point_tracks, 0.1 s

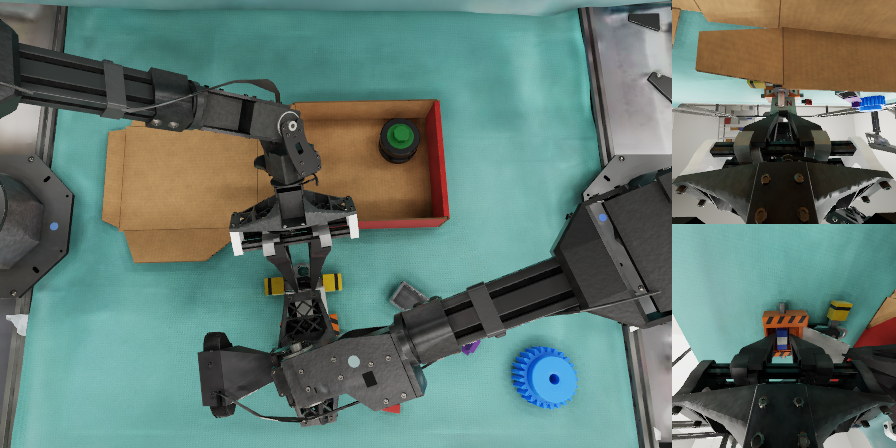R -32 168 626, -3 14 99, -14 -98 14, 23. L -42 71 597, 10 88 47, 99 -14 6, 15. Camera 680, 2 -21 -98
0: (311.2, 360.5, 0.508)
1: (315.1, 363.4, 0.623)
2: (310.7, 331.5, 0.629)
10: (290.2, 195.1, 0.541)
11: (316.9, 276.9, 0.598)
12: (290.0, 281.0, 0.596)

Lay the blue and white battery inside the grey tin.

0: (311.0, 360.6, 0.508)
1: (314.1, 356.6, 0.625)
2: (311.7, 338.4, 0.628)
10: (290.2, 195.1, 0.541)
11: (311.2, 277.8, 0.598)
12: (295.9, 280.1, 0.597)
